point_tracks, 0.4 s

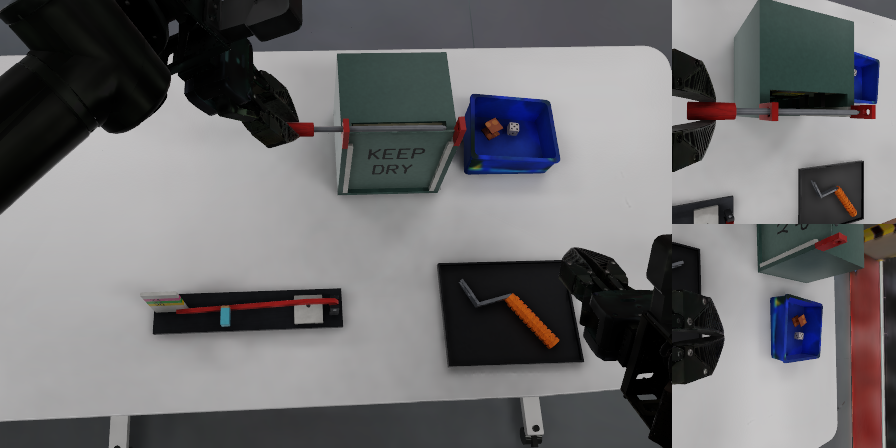R 296 40 757, -6 -46 89, 100 -2 5, 0. L -58 -121 773, 48 32 82, 4 92 -38, 17. Camera 858, 4 -38 -92
0: (621.4, 314.0, 0.651)
1: (568.0, 256.8, 0.757)
2: (583.8, 256.5, 0.758)
10: (231.0, 79.7, 0.675)
11: (290.3, 140.7, 0.766)
12: (290.0, 115.5, 0.780)

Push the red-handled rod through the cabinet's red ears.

0: (621.5, 314.0, 0.651)
1: (568.0, 256.9, 0.757)
2: (583.8, 256.5, 0.758)
10: (239.5, 79.9, 0.675)
11: (297.6, 135.0, 0.770)
12: (297.3, 121.3, 0.777)
